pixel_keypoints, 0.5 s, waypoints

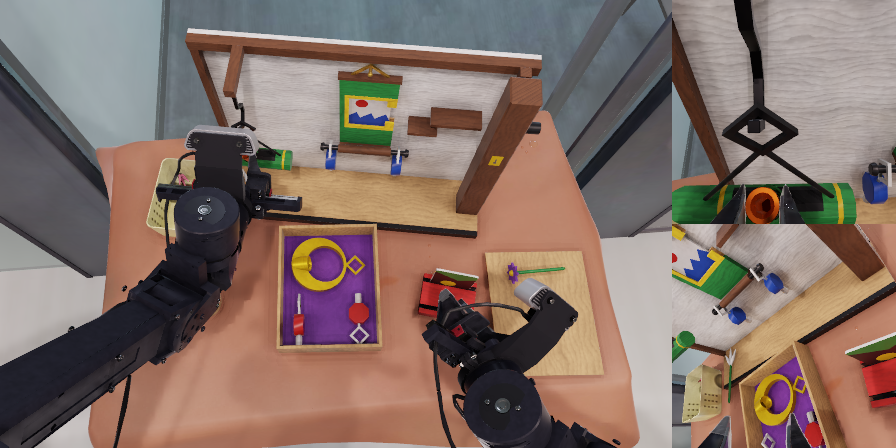R 132 92 622, -20 -61 77, 69 47 55, 28. L -116 -86 706, 9 -74 66, 99 10 -3, 16. Camera 813, -1 -37 -93

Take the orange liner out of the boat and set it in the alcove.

R663759500604609498630636502 L387507488416402489401399489
